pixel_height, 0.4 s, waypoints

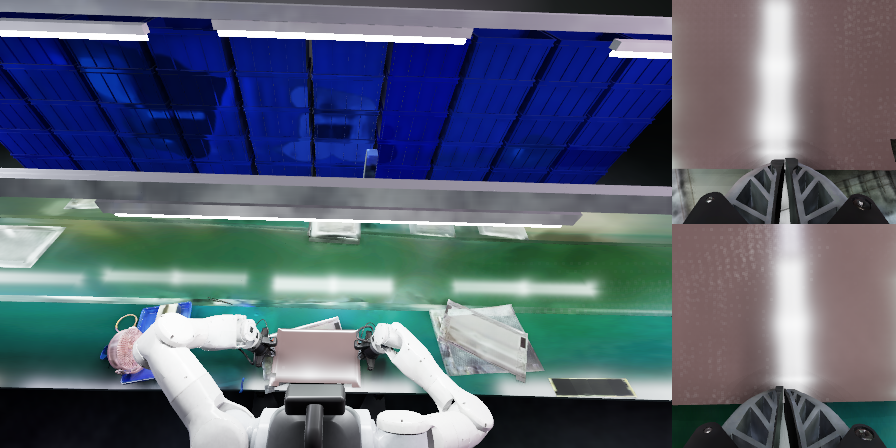R 137 1237 396, -37 93 1, 3 0 100, 0. L -231 1241 405, 37 93 -1, -2 0 -100, 0. Camera 1259, 2 73 68, 100 -3 0

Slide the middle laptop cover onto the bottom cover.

R359354031500496501500 L272354026500497500500
